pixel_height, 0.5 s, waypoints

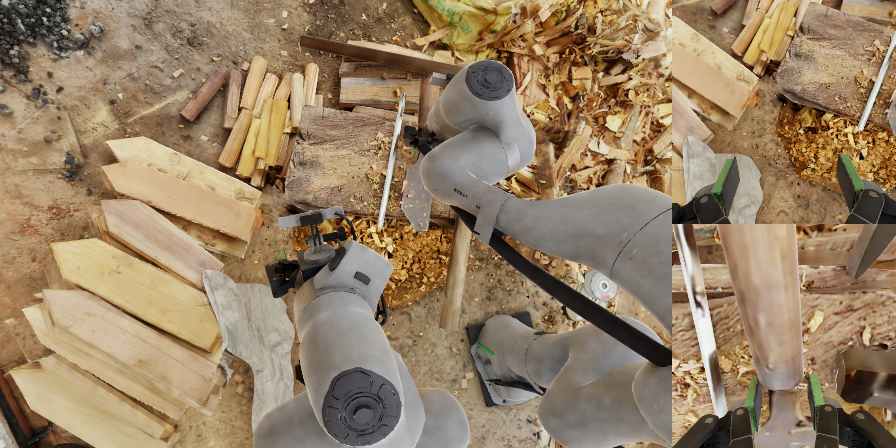R 284 874 253, 4 100 -1, 99 -5 -17, 44. L 20 654 21, -10 90 43, 97 -1 24, 88. Camera 1031, 9 99 9, 100 -9 0

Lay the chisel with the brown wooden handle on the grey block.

R425150150500500499459
